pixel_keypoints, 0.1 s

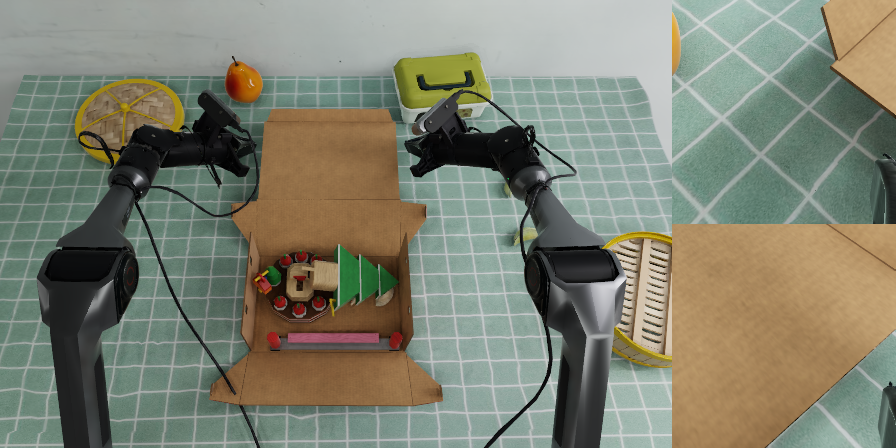R 143 -148 978, -60 -15 79, 66 -65 37, 0. L -166 -148 981, 59 -15 79, 66 65 -37, 0. Camera 851, 0 -47 -88

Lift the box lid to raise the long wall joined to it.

R627383509572383502577372502 L360384509416383503410374503
